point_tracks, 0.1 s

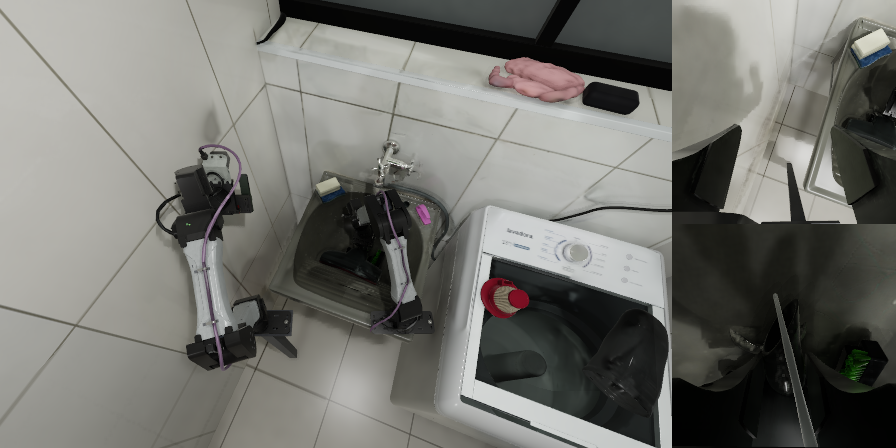R 122 93 1243, 22 32 92, 91 27 -31, 37. L -287 -75 812, 1 -47 89, 100 1 -1, 87. Camera 985, 0 -50 -87
0: (360.5, 238.0, 1.132)
1: (358.2, 243.8, 1.252)
2: (370.9, 247.7, 1.234)
10: (217.1, 216.0, 0.706)
11: (252.4, 197.2, 0.811)
12: (214.2, 197.0, 0.813)

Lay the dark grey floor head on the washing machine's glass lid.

0: (359.9, 237.0, 1.124)
1: (362.1, 243.7, 1.238)
2: (366.6, 245.1, 1.232)
10: (217.1, 216.0, 0.706)
11: (252.4, 197.2, 0.811)
12: (214.2, 196.9, 0.812)
